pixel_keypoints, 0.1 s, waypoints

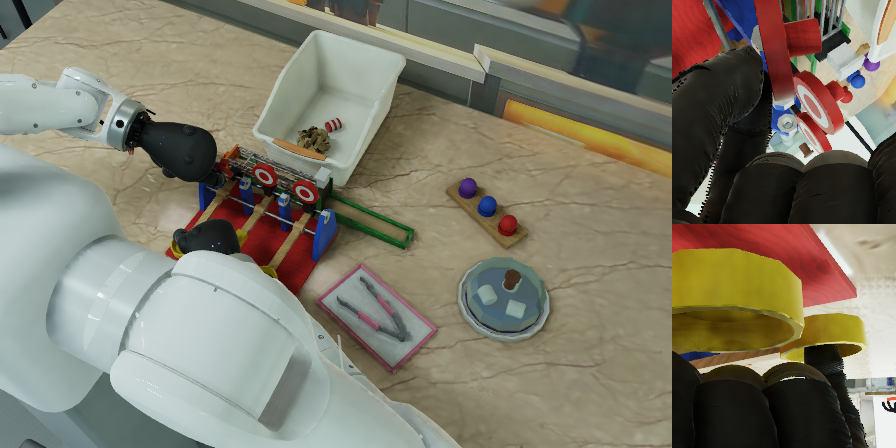R -238 69 1088, -56 38 74, 4 90 -43, 53, tips -39 -111 199, -30 -176 194, -18 -125 116, -7 -127 104, 11 -118 94. L -204 -69 1100, 30 60 74, 94 -8 -32, 0, tips 7 154 191, -1 151 182, -20 130 109, -8 128 98, 9 125 91. Camera 964, 0 -59 -81

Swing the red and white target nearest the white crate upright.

R389524500360530501357594500t501499500i501502500 L353339499392414500381416500t500500500i500500500
